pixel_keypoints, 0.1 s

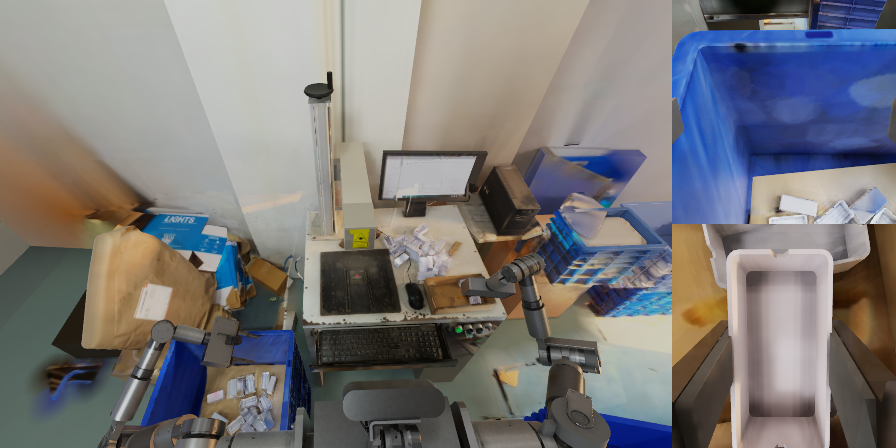R 541 277 1147, 6 44 90, 99 7 -9, 30. L -298 445 1054, 83 38 41, 1 72 -69, 80. Camera 1084, -3 -69 -72

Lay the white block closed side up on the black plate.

R654586473636598475647599475 L384675500414710496420663503
